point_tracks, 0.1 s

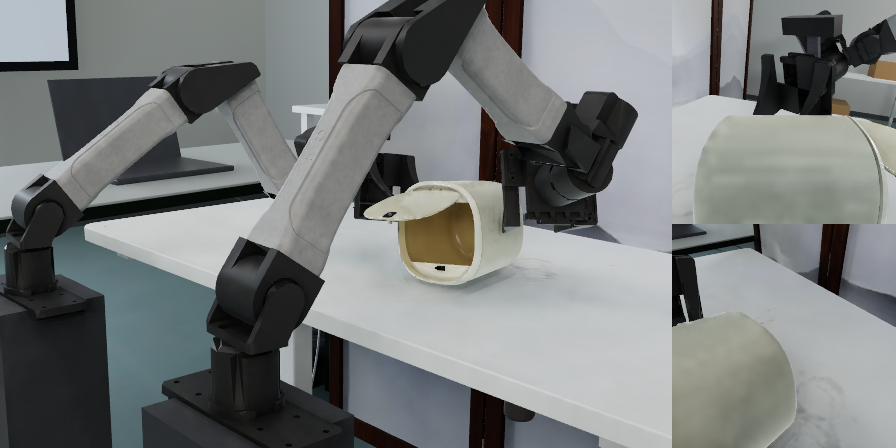R 268 5 1214, -15 13 98, 99 -1 15, 72. L 120 -9 1314, 73 7 -68, -68 0 -73, 68. Camera 336, 0 -98 -21
0: (567.4, 215.4, 1.096)
1: (499.8, 227.8, 1.207)
2: (564.2, 227.3, 1.221)
10: (356.4, 212.9, 1.396)
11: (398.3, 217.6, 1.282)
12: (435.0, 217.8, 1.347)

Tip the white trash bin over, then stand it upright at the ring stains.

0: (551.7, 220.6, 1.112)
1: (478.2, 229.2, 1.216)
2: (540.9, 229.8, 1.240)
10: (364.9, 216.2, 1.378)
11: (403.1, 225.0, 1.261)
12: (443.2, 220.0, 1.321)
